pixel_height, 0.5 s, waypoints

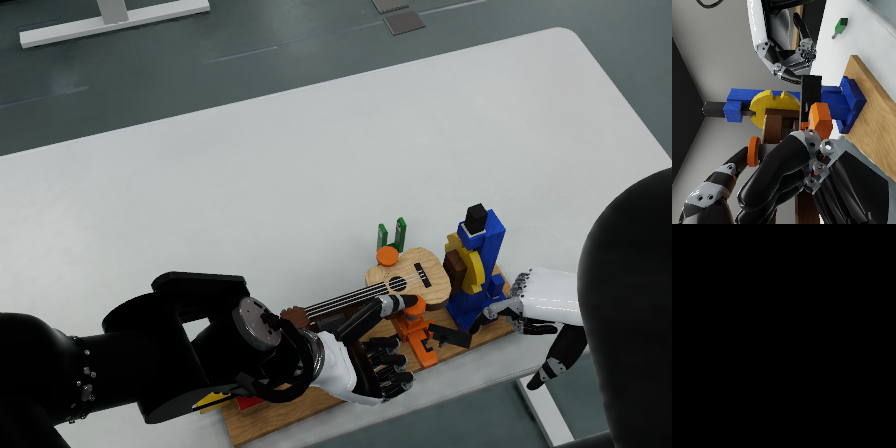R 196 777 362, -67 49 -56, -73 -27 63, 80, tips -47 104 182, -44 199 192, -52 124 145, -72 130 134, -91 136 124. L 83 740 396, 65 1 76, 5 100 -5, 62, tips 52 99 185, 53 193 195, 55 125 144, 76 130 135, 96 133 126. Camera 858, 0 82 58, 100 0 0

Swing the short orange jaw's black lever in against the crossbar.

R497366080499500498497r500500500 L408317118500500500456t500500500i500500500
